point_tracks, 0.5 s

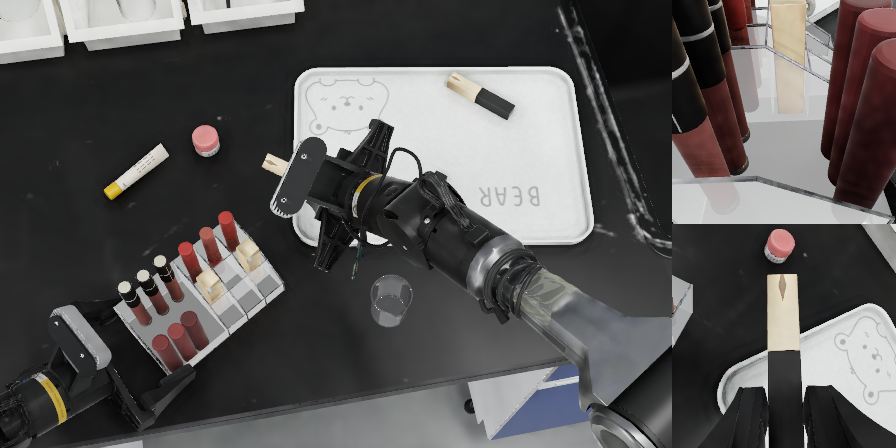R -12 -40 927, -40 -17 90, 39 -92 0, 16. L -210 133 973, 68 -38 62, 66 68 -32, 93. Camera 968, 0 -41 -91
0: (373.0, 203.4, 0.819)
1: (318.6, 202.7, 0.927)
2: (331.5, 172.2, 0.927)
10: (60.5, 392.5, 0.898)
11: (183.0, 376.4, 0.956)
12: (124.4, 305.2, 0.991)

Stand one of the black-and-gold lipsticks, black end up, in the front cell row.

0: (341.1, 233.0, 0.767)
1: (296.0, 209.0, 0.876)
2: (291.6, 190.8, 0.868)
10: (60.5, 392.3, 0.898)
11: (181.0, 373.8, 0.957)
12: (126.2, 307.3, 0.990)
